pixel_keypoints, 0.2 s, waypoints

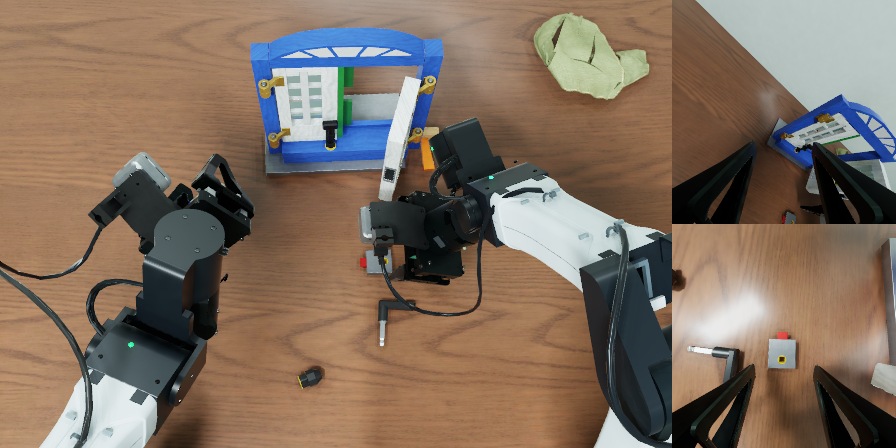R 79 38 909, -52 30 80, -4 -94 33, 59. L -146 -47 753, -6 -73 69, 73 -50 -46, 56. Camera 901, 0 -34 -94

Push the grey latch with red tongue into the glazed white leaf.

R618505500561592498557502500 L357562500388409501345460498
